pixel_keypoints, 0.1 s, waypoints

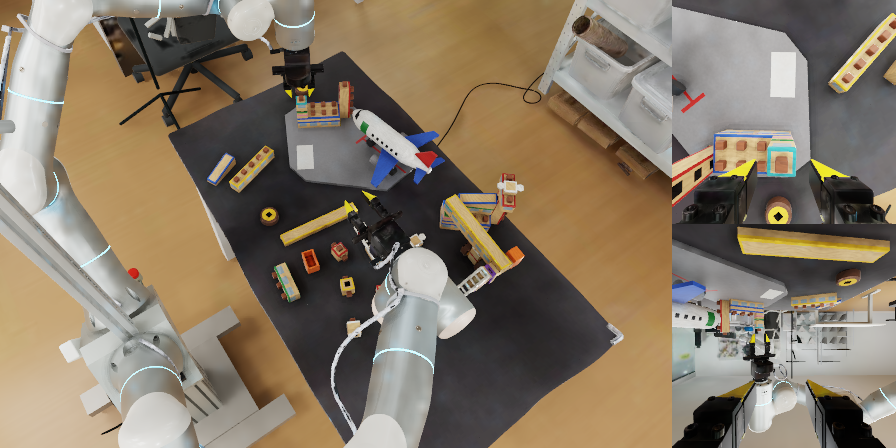R 48 -57 1263, -56 -72 41, -83 49 -28, 45. L -103 -376 1501, 0 50 87, -100 7 -4, 45. Camera 1260, 0 -50 -87

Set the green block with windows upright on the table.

R550519499532454501508475499 L462254499452303499478301499
